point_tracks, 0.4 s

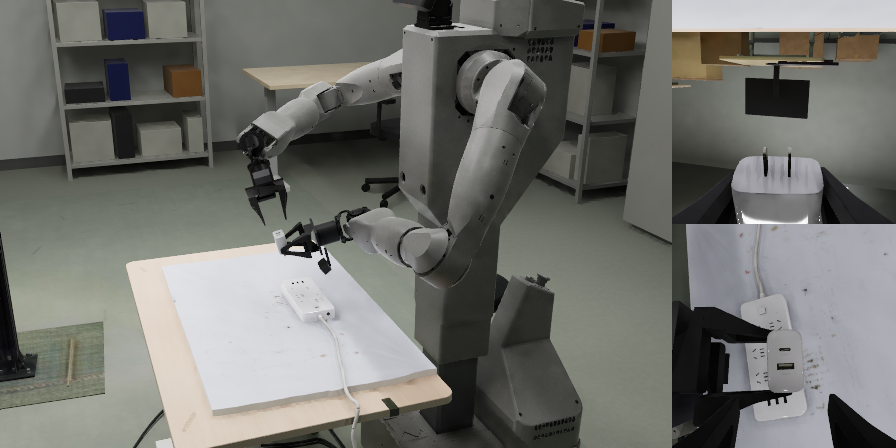R -161 -16 1999, 29 92 -25, -96 29 -7, 54. L -135 58 1995, -95 29 -7, 18 36 -91, 48. Camera 897, 0 -94 -34
0: (261.8, 176.3, 2.029)
1: (287.8, 214.0, 2.002)
2: (260.7, 222.1, 1.997)
10: (328.2, 232.9, 2.003)
11: (285.7, 251.5, 1.964)
12: (282.7, 241.2, 2.026)

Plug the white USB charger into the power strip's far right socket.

0: (264.3, 184.1, 2.025)
1: (290.2, 222.1, 1.998)
2: (262.9, 230.1, 1.993)
10: (328.2, 232.5, 2.004)
11: (284.8, 247.7, 1.984)
12: (283.7, 244.0, 2.007)
